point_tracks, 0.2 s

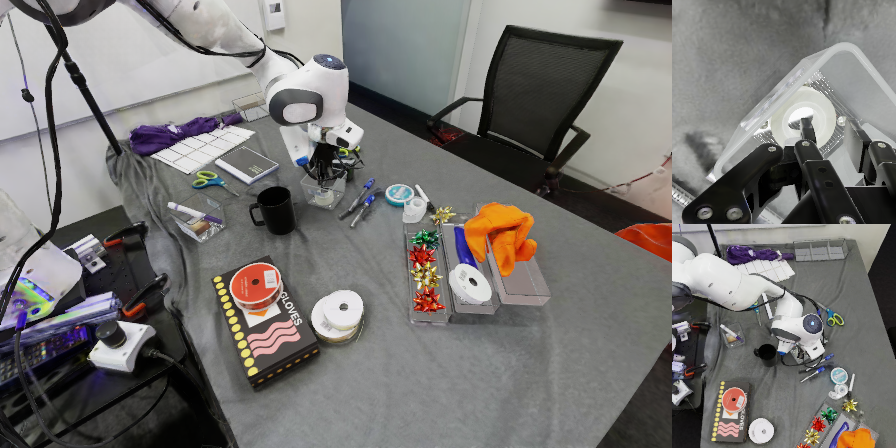R -37 -110 948, -7 64 76, -31 -74 60, 29. Camera 607, -6 -73 -68
0: (324.9, 150.1, 0.856)
1: (325.5, 190.6, 0.933)
2: (320.5, 178.9, 0.962)

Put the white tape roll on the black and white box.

0: (323.8, 150.6, 0.856)
1: (324.5, 191.2, 0.933)
2: (319.6, 179.3, 0.962)
